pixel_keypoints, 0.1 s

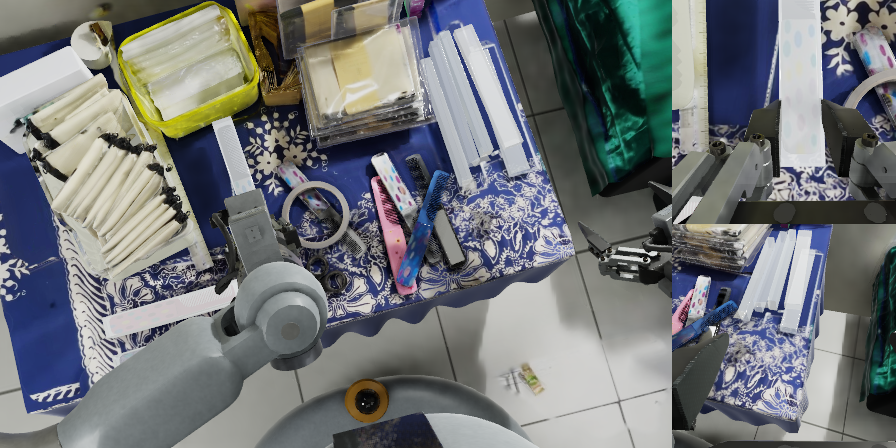R 328 -24 987, -40 -55 73, 87 -48 12, 98. L -108 -3 1124, -17 -32 93, 94 -32 6, 27. Camera 1153, 0 -20 -98

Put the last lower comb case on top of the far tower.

L421563486427508487413513489
